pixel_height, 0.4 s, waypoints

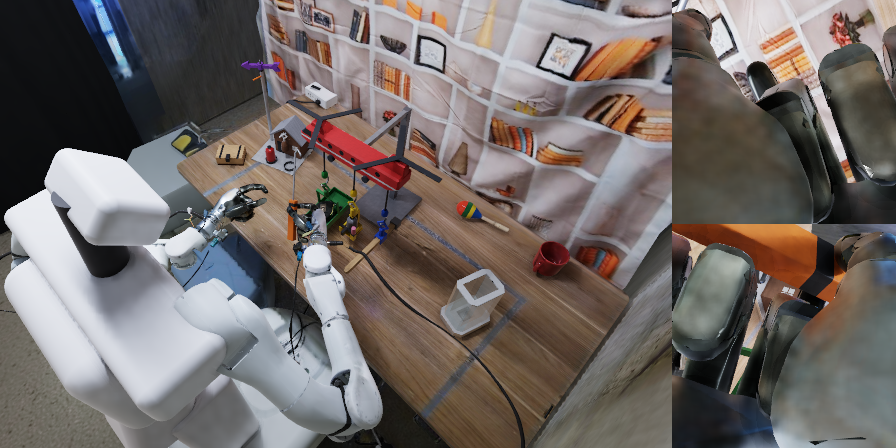R -133 985 809, -79 18 58, -57 -57 -59, 13, tips -39 -150 239, -39 -172 240, -18 -139 143, 9 -133 147, 29 -139 138. L -215 962 831, 99 -14 5, -1 26 97, 32, tips -14 154 232, -15 193 232, 1 151 133, 23 148 131, 42 154 122. Camera 1185, 0 80 60, 100 0 0

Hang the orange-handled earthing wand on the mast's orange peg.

R290209187520513479487t500500500i500500500r500500500 L265196223500500500498t500499500i500500500
